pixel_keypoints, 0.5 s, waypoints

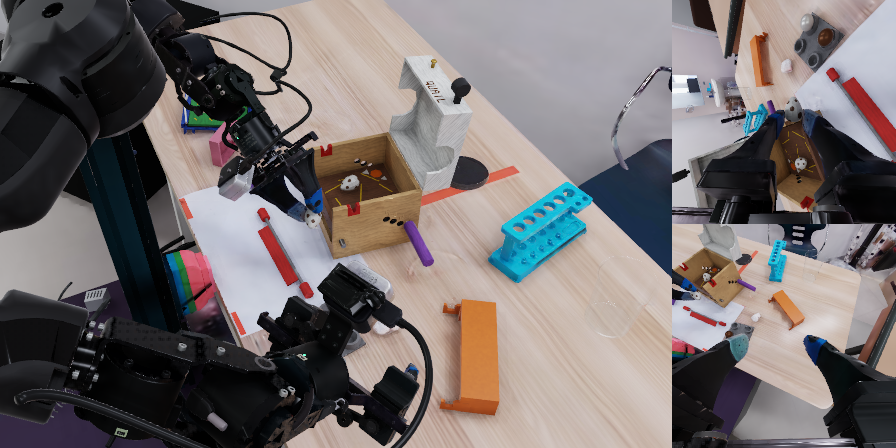R 40 120 646, 53 -5 85, 76 48 -45, 69. L -34 -14 919, 58 81 9, -64 38 67, 22. Camera 771, 0 -69 -73

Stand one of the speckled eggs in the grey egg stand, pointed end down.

R471733500504648501581729498 L454430473482550494495552489
